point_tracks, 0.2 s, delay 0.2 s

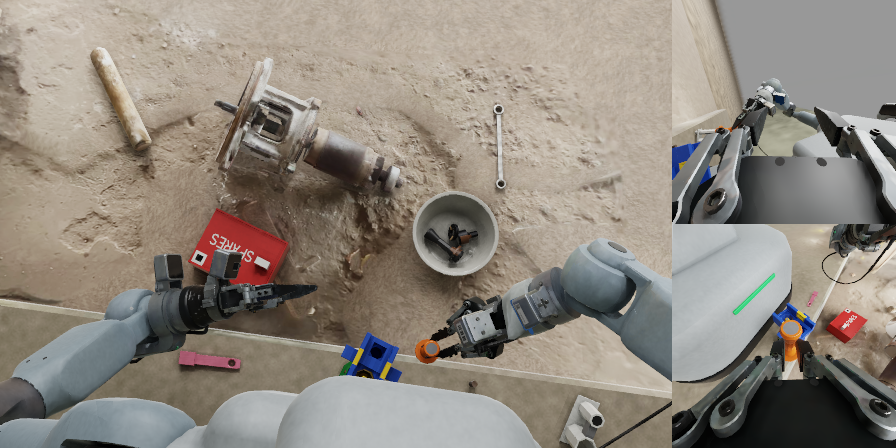R 144 194 1190, -69 41 59, -38 -90 19, 16. L -50 93 1108, 91 -19 -38, -40 -7 -91, 65. Camera 1551, 0 -21 -98
0: (492.5, 323.7, 1.119)
1: (434.0, 360.8, 1.187)
2: (424.6, 339.1, 1.193)
10: (230.1, 301.3, 1.153)
11: (288.0, 288.6, 1.069)
12: (314.0, 288.4, 1.147)

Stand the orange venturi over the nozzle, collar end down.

0: (442.4, 346.4, 1.111)
1: (385.3, 377.7, 1.181)
2: (380.0, 365.5, 1.185)
10: (229.8, 301.2, 1.153)
11: (287.7, 288.6, 1.069)
12: (313.9, 288.4, 1.147)
